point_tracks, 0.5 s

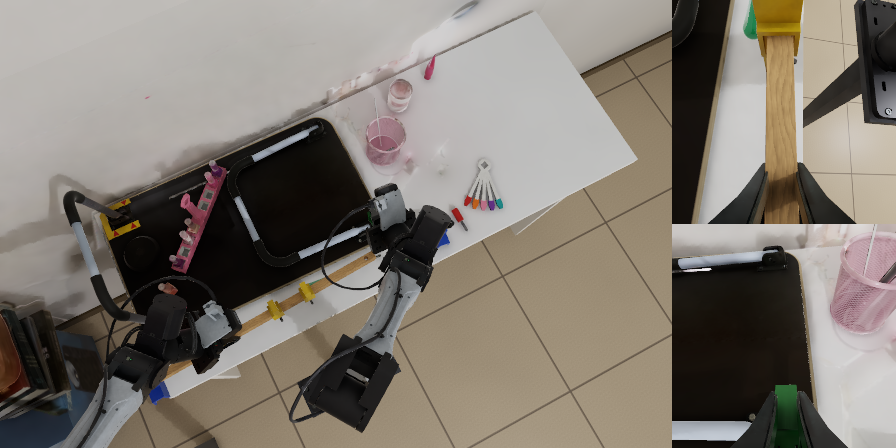R 82 -29 1176, -37 -55 75, 90 -40 16, 12. L -207 221 1116, 63 -1 78, 49 78 -39, 16. Camera 1249, 0 -26 -97
0: (401.5, 242.7, 1.086)
1: (368.2, 213.0, 1.173)
2: (381.9, 206.9, 1.178)
10: (180.6, 346.0, 1.023)
11: (235.5, 343.3, 1.109)
12: (227.9, 327.7, 1.123)

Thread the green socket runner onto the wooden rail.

0: (425.1, 272.3, 1.076)
1: (386.5, 231.1, 1.138)
2: (398.1, 224.4, 1.141)
10: (180.6, 346.1, 1.023)
11: (233.8, 339.8, 1.112)
12: (229.6, 331.1, 1.120)
